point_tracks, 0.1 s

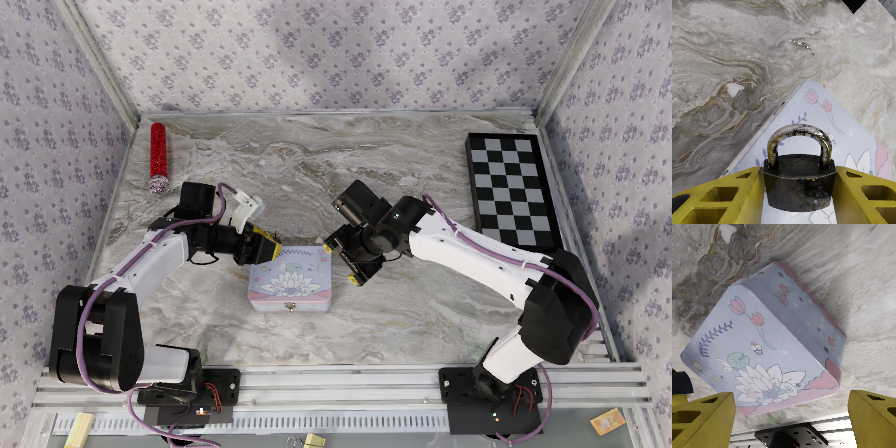R 13 77 894, -41 36 84, 63 77 -2, 56. L -131 44 936, 82 12 56, 49 35 -80, 31. Camera 952, -1 -51 -86
0: (370.4, 242.9, 0.793)
1: (330.3, 247.5, 0.895)
2: (354.3, 276.7, 0.893)
10: (218.3, 239.1, 0.869)
11: (278.2, 250.0, 0.915)
12: (269.0, 240.5, 0.956)

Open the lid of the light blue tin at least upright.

0: (357.2, 257.1, 0.784)
1: (326.7, 250.4, 0.895)
2: (351.3, 274.0, 0.901)
10: (201.4, 252.2, 0.861)
11: (261.3, 259.5, 0.913)
12: (259.1, 253.4, 0.928)
